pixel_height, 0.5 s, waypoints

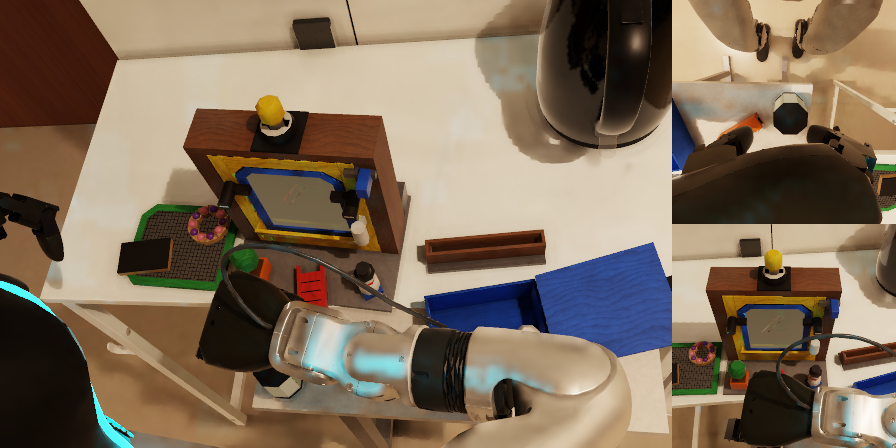R -191 627 210, 0 100 -1, -100 0 9, 54, tips -32 49 128, -30 112 124, -56 44 54. L -412 539 285, 27 94 -22, 59 1 80, 32, tips 7 66 131, 4 105 135, 43 41 59. Camera 708, -17 86 48, 98 20 0

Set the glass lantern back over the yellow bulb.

R266373053500501499507t500501500i500500500m500500500 L037269170500500500497t500499500i500499500
